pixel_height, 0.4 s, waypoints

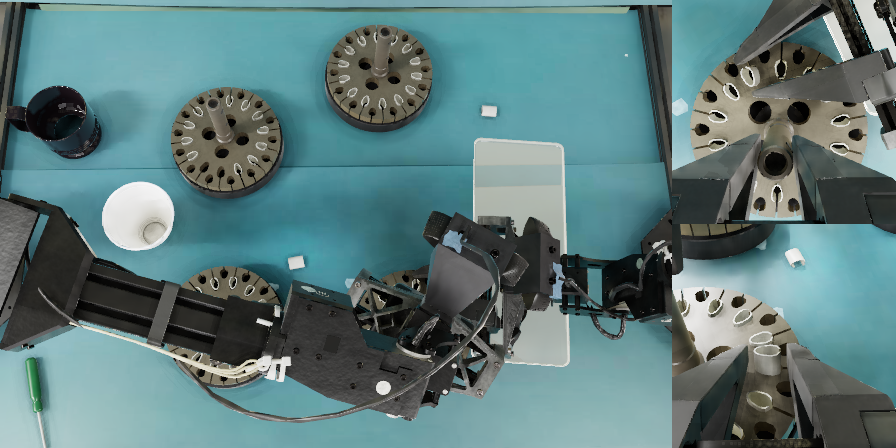R 108 746 142, -94 34 9, 10 0 100, 20. L 99 684 100, 21 91 37, 86 1 -51, 15. Camera 797, 1 96 28, 100 -1 0

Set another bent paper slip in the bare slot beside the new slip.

R426283066500500501501 L425314113500500500485
